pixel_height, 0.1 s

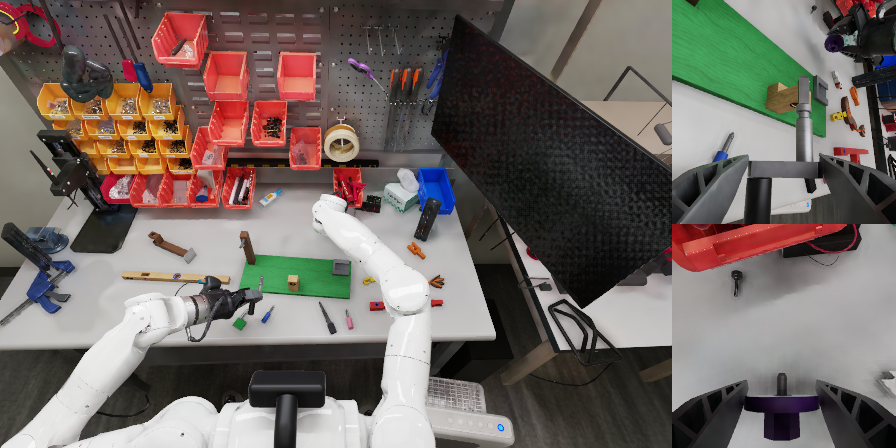R 51 984 744, 17 86 48, 95 0 -33, 48. L -203 913 444, 65 59 48, 66 -75 3, 49. Camera 1046, 3 78 62, 100 -3 0

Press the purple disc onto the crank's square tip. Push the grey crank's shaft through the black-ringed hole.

R341232062500500500457 L260303122501501495457
